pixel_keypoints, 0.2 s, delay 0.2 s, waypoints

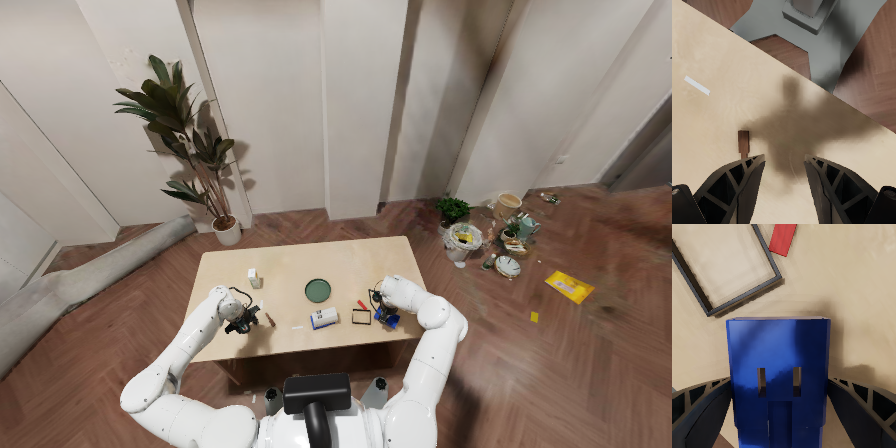R 237 428 1267, 0 68 73, 51 -63 59, 64. L -354 433 1151, 17 65 74, -78 55 -30, 30. Camera 1257, 0 -68 -73

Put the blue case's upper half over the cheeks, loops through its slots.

R542616489537640499539628481 L404636500412658502420649498
